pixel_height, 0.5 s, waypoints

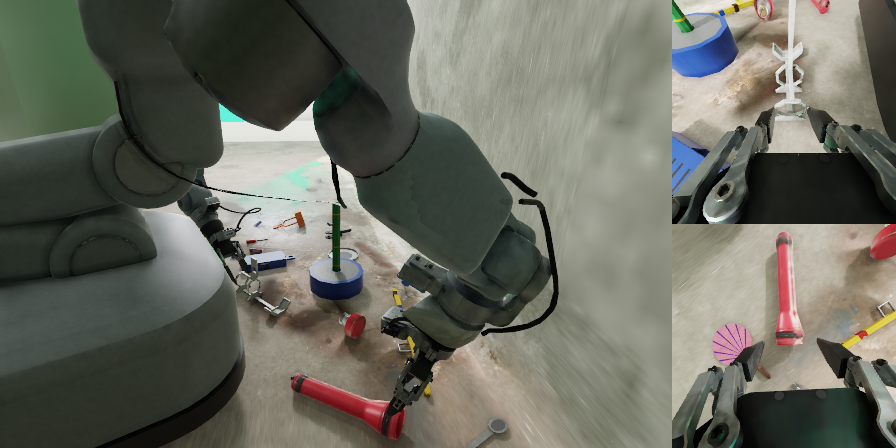R 103 469 440, -31 94 17, 48 0 88, 75. L -275 518 907, 56 64 -52, -68 0 -73, 44. Camera 558, 0 36 93, 100 0 0

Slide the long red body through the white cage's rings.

R391419030500500500501 L241278040500500500456
